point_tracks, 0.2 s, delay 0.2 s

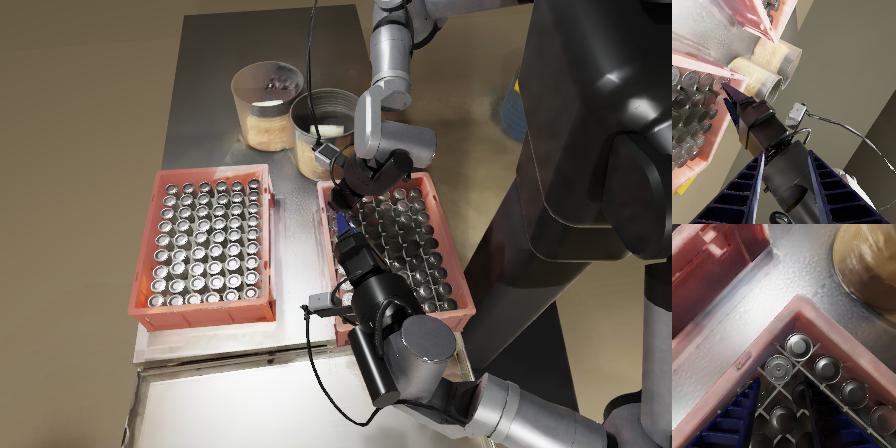R 10 -42 926, -35 28 90, 64 -63 44, 43. L 17 1 714, -33 -60 72, -49 -55 -68, 44. Camera 860, 0 -57 -82
0: (362.2, 186.1, 0.819)
1: (331.4, 214.2, 0.912)
2: (349.3, 196.8, 0.940)
10: (373.7, 272.7, 0.628)
11: (337.1, 214.4, 0.693)
12: (354.6, 234.5, 0.736)

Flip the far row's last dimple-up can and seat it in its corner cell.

0: (361.4, 183.4, 0.838)
1: (329.6, 207.8, 0.933)
2: (348.5, 191.3, 0.960)
10: (373.7, 272.7, 0.628)
11: (337.0, 214.2, 0.692)
12: (354.8, 234.5, 0.736)
